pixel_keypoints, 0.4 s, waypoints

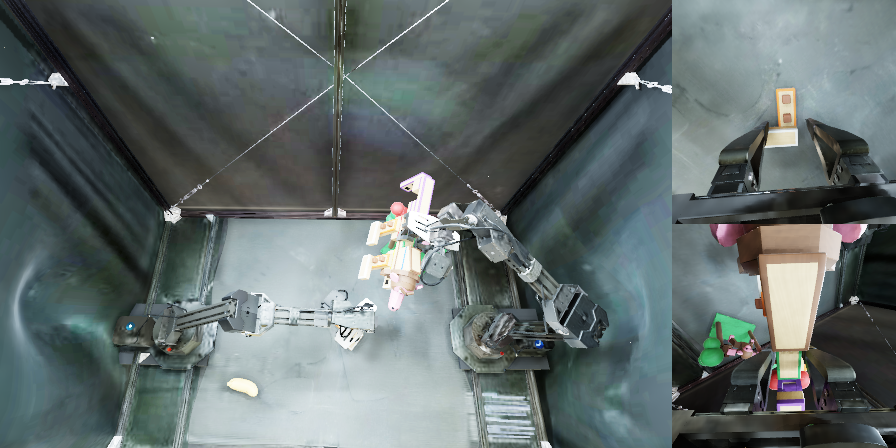R 175 43 954, -49 31 81, -85 -39 -37, 31. L 39 314 1168, -21 30 93, 62 -69 36, 51. Camera 1241, 2 -45 -89

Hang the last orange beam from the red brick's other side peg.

R604504500573528494567523506 L520652536519640533503670531
